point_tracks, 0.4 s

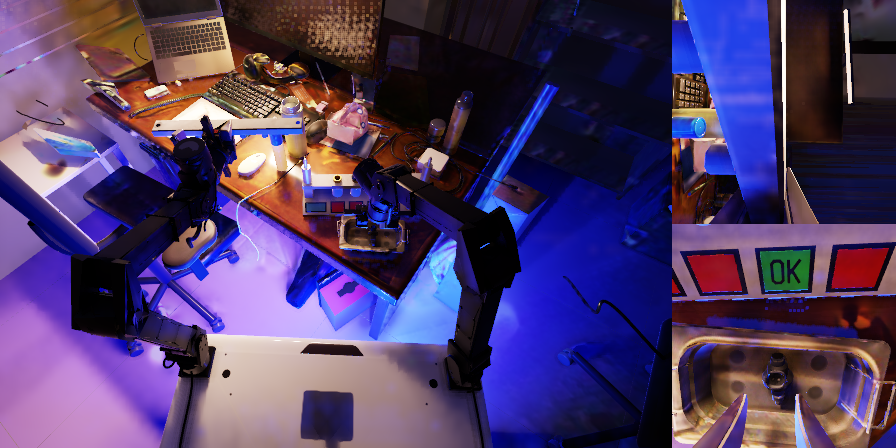R 102 3 932, -2 35 94, 100 5 0, 35. L -249 -228 824, 15 -82 56, -2 -56 -83, 17. Camera 839, -1 -56 -83
0: (380.7, 207.0, 0.820)
1: (364.0, 224.5, 0.932)
2: (384.7, 225.4, 0.932)
10: (212.0, 163.7, 0.757)
11: (227.5, 120.2, 0.809)
12: (231.8, 132.8, 0.839)

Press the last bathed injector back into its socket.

0: (379.7, 208.3, 0.829)
1: (364.3, 225.1, 0.942)
2: (384.7, 226.1, 0.941)
10: (212.1, 163.7, 0.757)
11: (228.6, 123.2, 0.816)
12: (230.9, 130.0, 0.832)
